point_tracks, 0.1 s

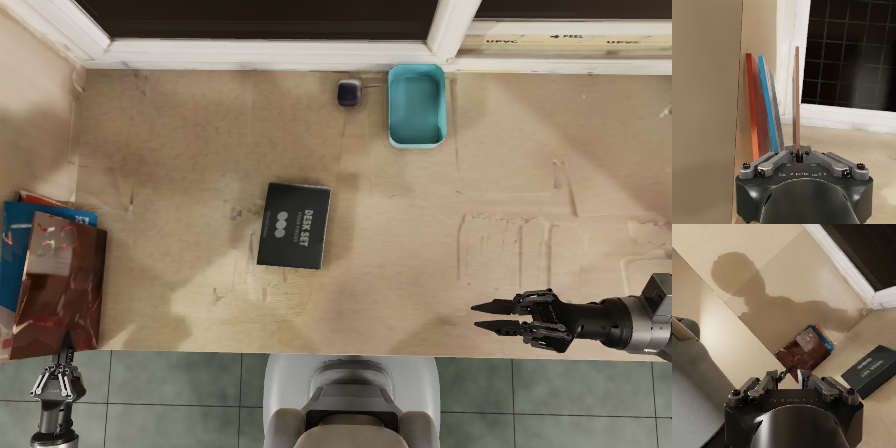R 209 132 617, -100 -5 4, 6 -65 75, 25. L -513 211 813, 2 -99 16, 99 0 -14, 4. Camera 905, -4 -12 -99
0: (566.0, 320.4, 0.613)
1: (484.2, 328.9, 0.600)
2: (478.1, 303.3, 0.634)
10: (57.6, 401.8, 0.794)
11: (71.1, 335.4, 0.811)
12: (59.7, 334.9, 0.814)

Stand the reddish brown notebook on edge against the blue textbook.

0: (566.1, 320.3, 0.613)
1: (484.3, 329.0, 0.600)
2: (478.1, 303.1, 0.634)
10: (56.9, 402.2, 0.795)
11: (69.2, 335.8, 0.812)
12: (59.7, 335.5, 0.815)
